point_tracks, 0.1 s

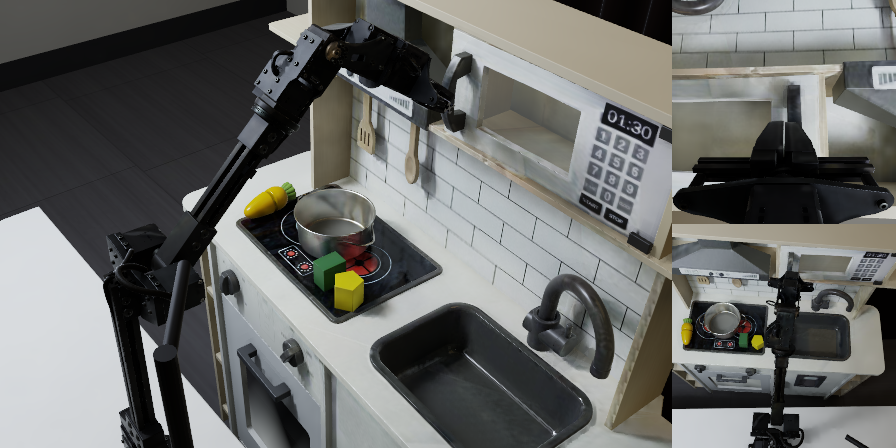R 105 -132 783, 72 18 67, -51 -51 69, 4. Camera 699, 0 -80 -60
0: (355.2, 61.2, 0.703)
1: (443.2, 102.7, 0.775)
2: (429.5, 93.7, 0.791)

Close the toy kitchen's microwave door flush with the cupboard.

0: (341.0, 53.4, 0.695)
1: (440.5, 105.6, 0.756)
2: (403.1, 81.7, 0.799)
